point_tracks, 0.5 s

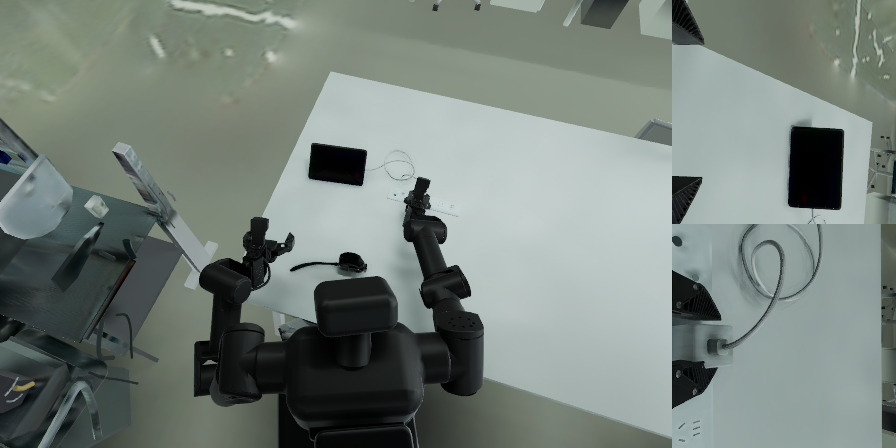R 337 -114 1606, 26 -39 88, 95 28 -16, 35. L -203 25 1333, 11 -42 90, 99 10 -7, 108. Camera 1383, 0 -49 -87
0: (418.4, 205.6, 1.499)
1: (414.2, 193.3, 1.610)
2: (427.8, 197.0, 1.601)
10: (264.7, 248.7, 1.224)
11: (293.6, 233.6, 1.328)
12: (255.4, 229.5, 1.337)

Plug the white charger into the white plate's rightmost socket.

0: (420.1, 201.5, 1.479)
1: (420.1, 190.6, 1.586)
2: (425.1, 192.0, 1.583)
